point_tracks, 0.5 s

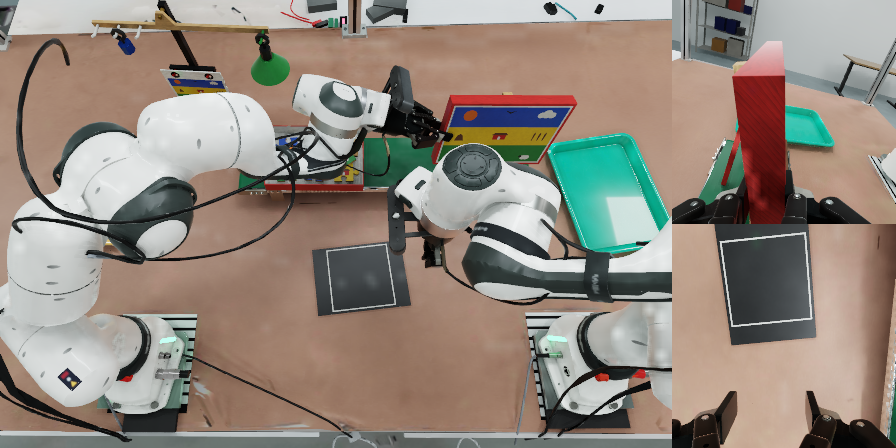R 189 41 837, 3 33 95, -1 -95 33, 61. L 251 -211 916, 95 17 27, 1 83 -55, 29. Camera 1042, -3 -32 -95
0: (438.0, 224.8, 0.724)
1: (427.5, 262.1, 0.824)
2: (424.4, 225.1, 0.851)
10: (398.1, 119.6, 0.884)
11: (447.1, 139.9, 0.903)
12: (443.7, 124.9, 0.930)

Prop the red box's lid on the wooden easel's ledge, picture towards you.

0: (437.4, 224.6, 0.724)
1: (426.7, 261.9, 0.824)
2: (423.8, 224.7, 0.851)
10: (399.6, 122.5, 0.905)
11: (446.9, 137.3, 0.930)
12: (445.5, 131.3, 0.941)
